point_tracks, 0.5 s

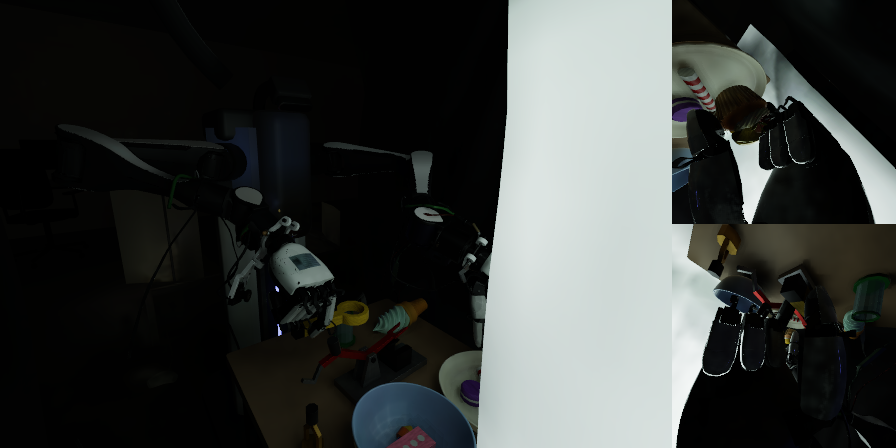R -47 180 543, 50 67 55, -58 -22 79, 17, tips 49 90 60, 51 49 64, 27 74 -2, 39 71 -18, 48 69 -36. L 300 201 523, -5 96 -27, 88 -8 -46, 58, tips 31 -120 65, 35 -31 74, 25 -74 9, 40 -72 -4, 57 -69 -15. Camera 411, 0 -97 -25
0: (266.3, 288.9, 0.477)
1: (314.8, 332.0, 0.528)
2: (304.0, 321.9, 0.557)
3: (0.049, 0.090, 0.060)
4: (0.051, 0.049, 0.064)
5: (0.027, 0.074, -0.002)
6: (0.039, 0.071, -0.018)
7: (0.048, 0.069, -0.036)
10: (506.9, 271.7, 0.556)
11: (541.0, 345.4, 0.505)
12: (488.1, 340.9, 0.541)
13: (0.031, -0.120, 0.065)
14: (0.035, -0.031, 0.074)
15: (0.025, -0.074, 0.009)
16: (0.040, -0.072, -0.004)
17: (0.057, -0.069, -0.015)

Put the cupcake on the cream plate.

0: (266.4, 288.8, 0.477)
1: (312.3, 329.5, 0.535)
2: (306.4, 324.1, 0.551)
10: (513.2, 288.2, 0.560)
11: (532.5, 361.2, 0.520)
12: (509.3, 358.9, 0.536)
